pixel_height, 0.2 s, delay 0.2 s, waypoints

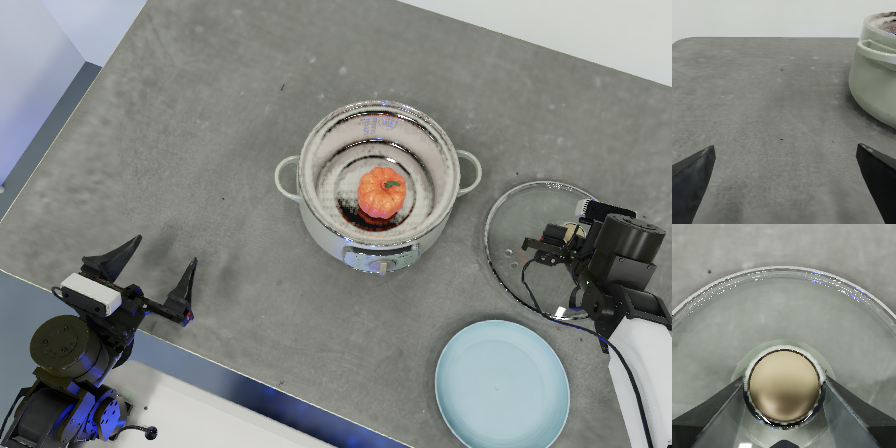R 359 738 233, 16 79 59, 96 2 -28, 45. L -246 692 197, 38 25 89, 92 -2 -38, 88. Camera 802, 0 94 33, 100 0 0

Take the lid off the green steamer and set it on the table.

R571238055505502496531
